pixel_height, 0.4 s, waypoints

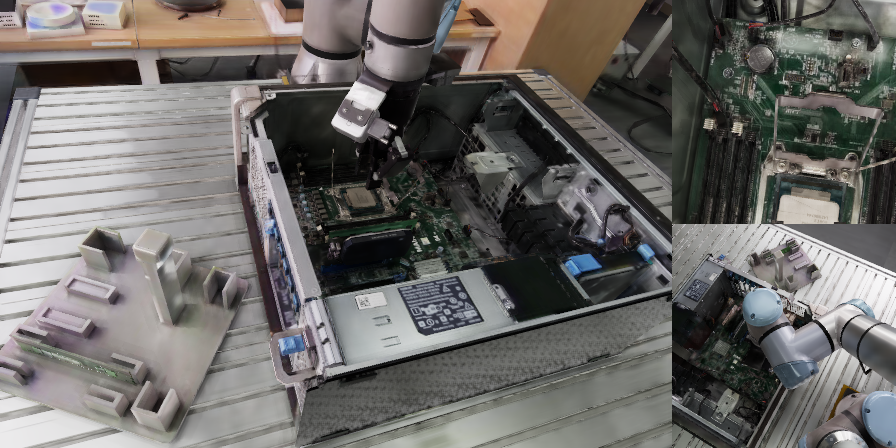R 102 408 483, 0 100 0, 41 0 -91, 31. Camera 489, 10 73 68, 99 -13 0

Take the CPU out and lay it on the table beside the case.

R367181068500514500527
